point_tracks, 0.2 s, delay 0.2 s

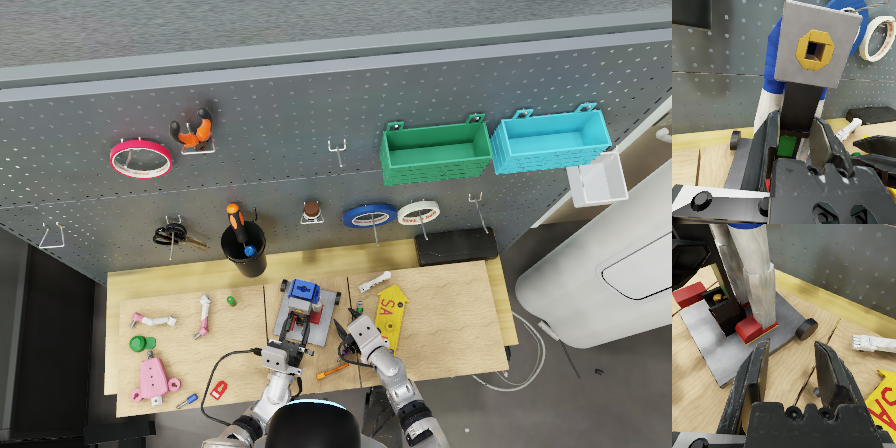R 18 209 1156, -55 -53 65, 81 -54 23, 37. L -76 193 1109, 25 -92 30, 97 24 -9, 26. Camera 1257, 1 -36 -93
0: (376.0, 354.3, 1.079)
1: (333.9, 324.6, 1.150)
2: (354.1, 309.8, 1.163)
10: (285.0, 369.8, 1.073)
11: (311.0, 316.4, 1.107)
12: (290.4, 311.0, 1.111)

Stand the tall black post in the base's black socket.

0: (376.0, 354.4, 1.079)
1: (333.8, 324.6, 1.150)
2: (354.1, 309.8, 1.163)
10: (285.4, 371.5, 1.073)
11: (314.8, 319.1, 1.107)
12: (289.1, 312.0, 1.112)
